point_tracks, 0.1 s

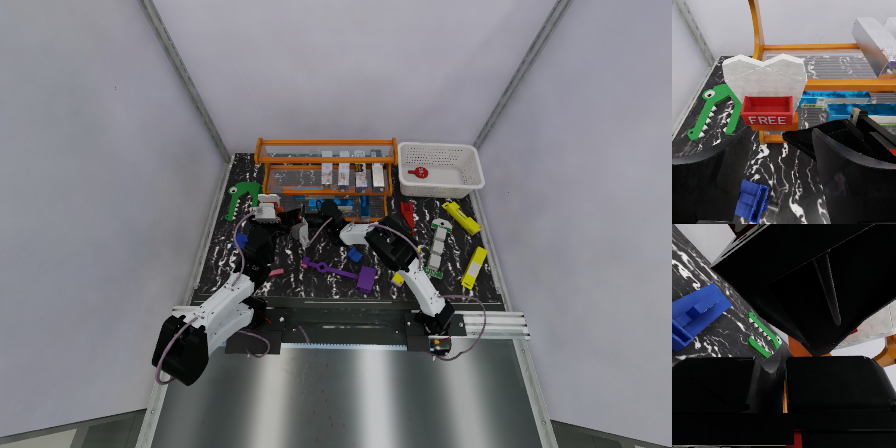R -200 -30 958, -100 -1 -8, 5 -86 -51, 0. L -214 -37 908, -2 -84 54, 100 0 3, 66. Camera 975, -1 -49 -87
0: (314.0, 216.1, 0.967)
1: (280.9, 218.0, 0.963)
2: (280.6, 213.2, 0.953)
10: (269.8, 244.1, 0.843)
11: (286.4, 213.2, 0.909)
12: (261.2, 213.3, 0.906)

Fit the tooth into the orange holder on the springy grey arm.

0: (315.2, 219.6, 0.987)
1: (283.1, 222.4, 0.988)
2: (282.6, 217.6, 0.979)
10: (269.5, 242.8, 0.837)
11: (286.5, 211.4, 0.900)
12: (261.0, 211.6, 0.899)
